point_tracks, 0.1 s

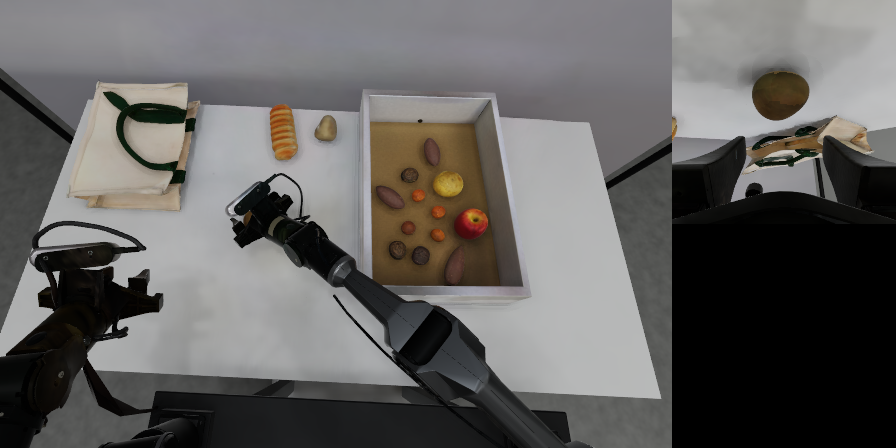R -193 -28 744, -63 -28 72, -67 66 -33, 69. L -323 81 519, -15 -29 94, -98 -10 -18, 45. Camera 758, 0 -35 -94
0: (276.5, 226.9, 0.658)
1: (264.0, 198.5, 0.759)
2: (233.4, 224.4, 0.729)
10: (82.6, 320.1, 0.405)
11: (103.1, 274.9, 0.513)
12: (149.2, 277.8, 0.525)

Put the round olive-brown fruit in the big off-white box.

0: (277.1, 228.8, 0.667)
1: (264.7, 200.4, 0.768)
2: (234.5, 226.0, 0.739)
10: (82.5, 320.1, 0.405)
11: (102.7, 274.9, 0.512)
12: (149.5, 277.8, 0.525)
